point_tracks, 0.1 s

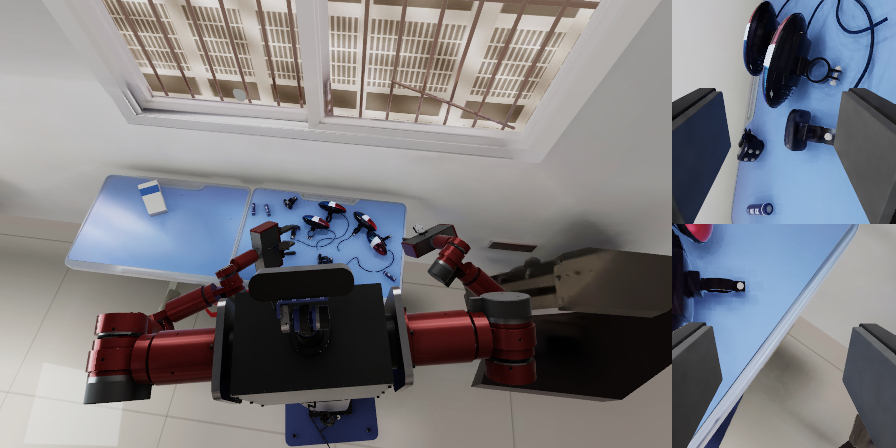R 265 47 1300, -24 -4 97, 89 -41 21, 54. L -161 41 1301, 56 -34 76, 6 93 37, 47. Camera 1267, -1 -47 -88
0: (431.5, 240.7, 1.184)
1: (405.0, 242.5, 1.293)
2: (423.6, 233.2, 1.308)
10: (263.7, 249.8, 1.210)
11: (289.5, 245.0, 1.313)
12: (287.4, 226.9, 1.288)

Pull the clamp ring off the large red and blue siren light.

0: (422.2, 235.6, 1.171)
1: (394.7, 244.2, 1.271)
2: (412.4, 234.9, 1.296)
10: (269.7, 250.6, 1.204)
11: (298.3, 246.1, 1.299)
12: (300.2, 230.3, 1.263)
